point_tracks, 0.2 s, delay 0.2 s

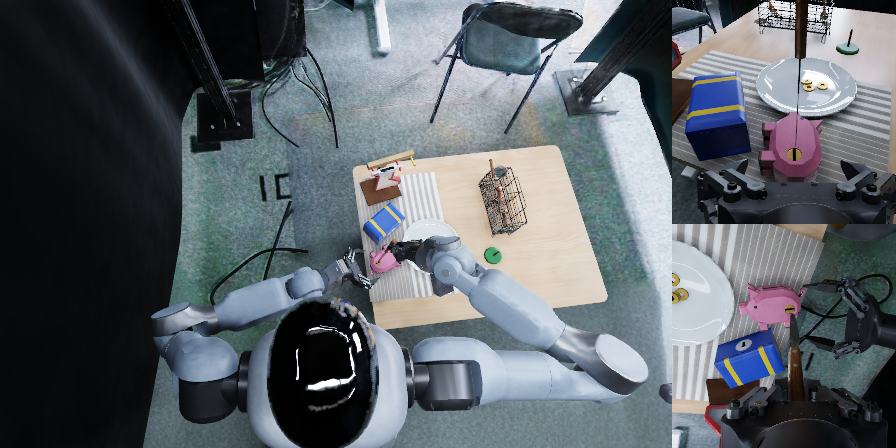R 164 64 1200, -34 -9 94, -90 32 -29, 17. L 119 132 1351, 68 -13 72, 46 84 -28, 99. Camera 1393, 1 -31 -95
0: (413.6, 252.4, 1.087)
1: (398.0, 243.6, 1.205)
2: (386.9, 248.0, 1.194)
10: (348.4, 272.2, 1.264)
11: (381.3, 280.1, 1.334)
12: (363.6, 248.6, 1.367)

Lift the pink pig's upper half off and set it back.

0: (413.7, 252.4, 1.087)
1: (395.5, 244.7, 1.203)
2: (389.6, 247.0, 1.197)
10: (353.5, 269.9, 1.286)
11: (385.6, 278.2, 1.356)
12: (367.9, 246.8, 1.390)
